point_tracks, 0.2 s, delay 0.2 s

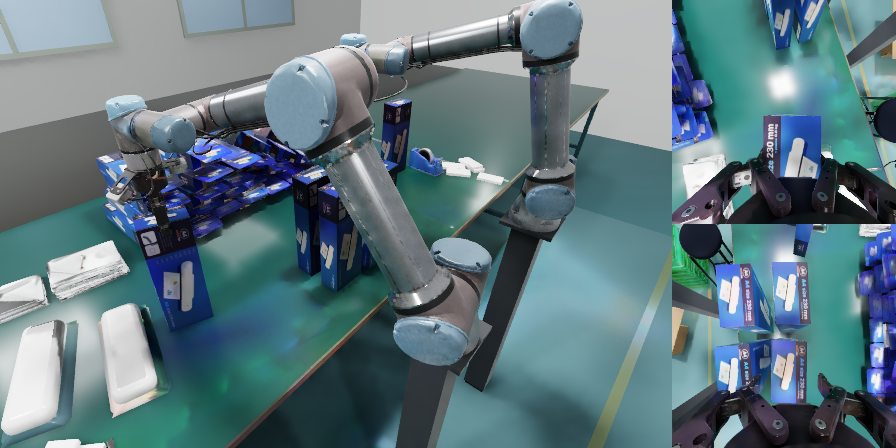R 48 -254 1222, 0 83 56, -70 -39 59, 87. L -441 6 967, 0 83 56, 50 48 -72, 73. Camera 874, 0 -83 -56
0: (351.5, 108.4, 1.155)
1: (363.0, 150.2, 1.190)
2: (338.9, 141.2, 1.254)
10: (151.0, 184.6, 0.900)
11: (167.0, 235.4, 0.934)
12: (161.0, 217.8, 1.001)

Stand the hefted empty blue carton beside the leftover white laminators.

0: (351.7, 122.8, 1.184)
1: (363.0, 163.2, 1.219)
2: (339.3, 153.8, 1.282)
10: (150.8, 184.1, 0.900)
11: (167.1, 235.9, 0.929)
12: (160.5, 216.6, 1.003)
